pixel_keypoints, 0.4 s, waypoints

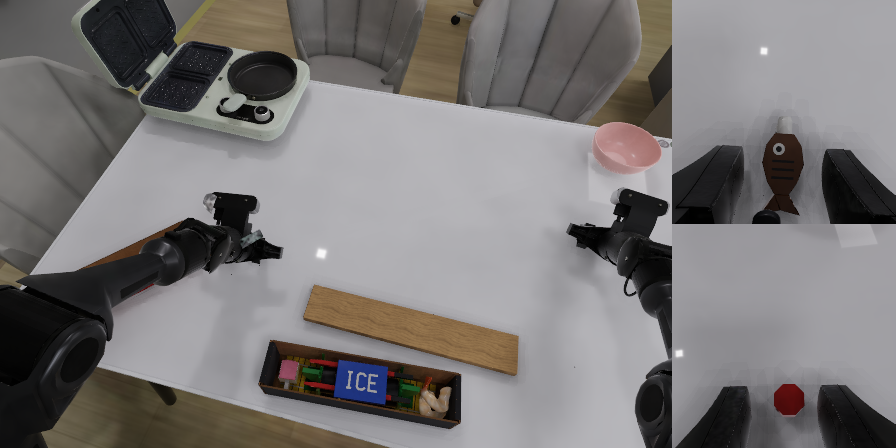R 502 21 798, 28 -15 95, 91 34 -22, 33. L -165 37 784, 12 3 99, 97 19 -12, 37. Camera 695, 0 -55 -83

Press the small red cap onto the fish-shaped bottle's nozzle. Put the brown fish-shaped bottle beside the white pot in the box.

R783536500748510499774524500 L388532500426534500400525499
